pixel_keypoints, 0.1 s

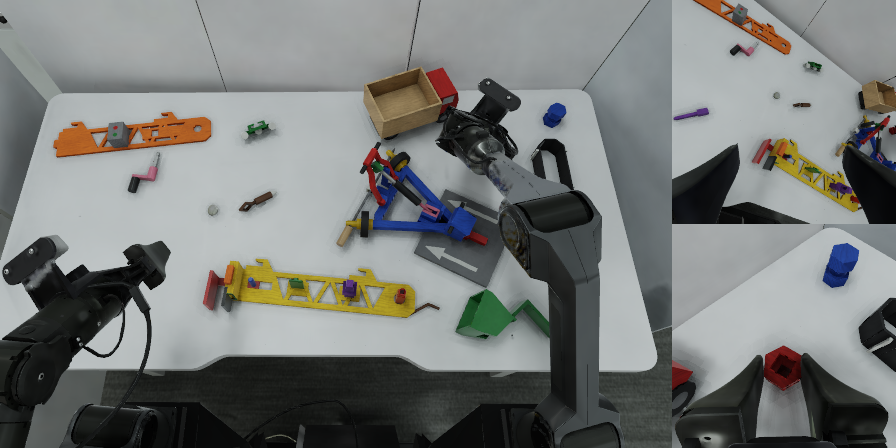R 307 -188 959, 49 -19 85, 74 61 -29, 30. L -262 56 623, 13 -35 93, 82 -49 -30, 90. Camera 847, -2 -40 -92

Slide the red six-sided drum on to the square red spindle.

R641354437647350444655359454 L242636500331534499271593501
